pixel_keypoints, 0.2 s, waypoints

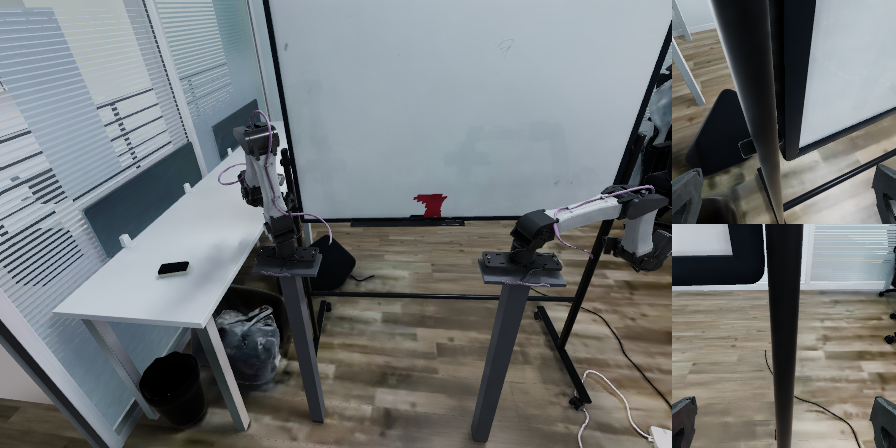R 1041 57 1270, 20 -35 91, 98 2 -21, 89. L -207 -100 1384, 49 -4 87, 86 20 -47, 89. Camera 833, -9 -85 -53

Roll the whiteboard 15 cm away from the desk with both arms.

R800544501765524500796525502 L429461500461466498437459502
